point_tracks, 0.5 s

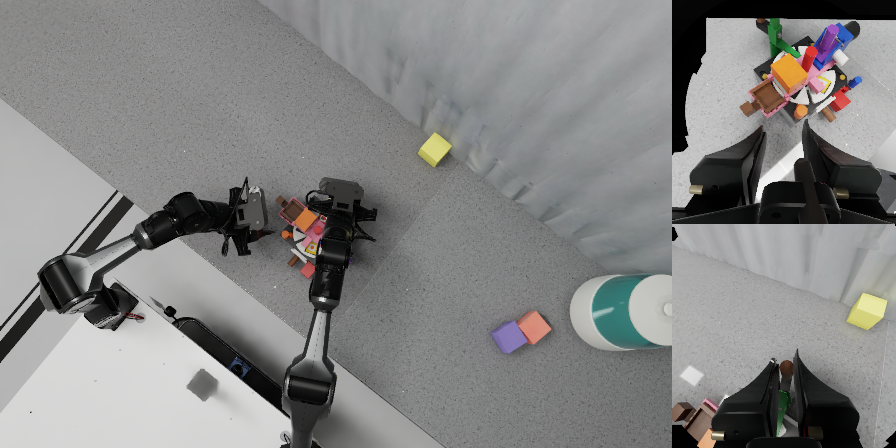R 24 -78 1404, 13 -64 76, 99 17 -2, 13. L -162 -2 1401, 56 5 83, 16 97 -16, 39. Camera 1503, 1 -16 -99
0: (340.4, 223.2, 1.313)
1: (339.6, 187.3, 1.405)
2: (354.6, 189.9, 1.404)
10: (223.9, 220.3, 1.301)
11: (264.4, 236.4, 1.396)
12: (260.6, 210.0, 1.405)

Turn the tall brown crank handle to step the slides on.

0: (330.2, 224.4, 1.313)
1: (332.7, 188.6, 1.404)
2: (341.7, 190.1, 1.403)
10: (224.0, 220.3, 1.301)
11: (264.5, 236.1, 1.396)
12: (260.7, 210.2, 1.405)
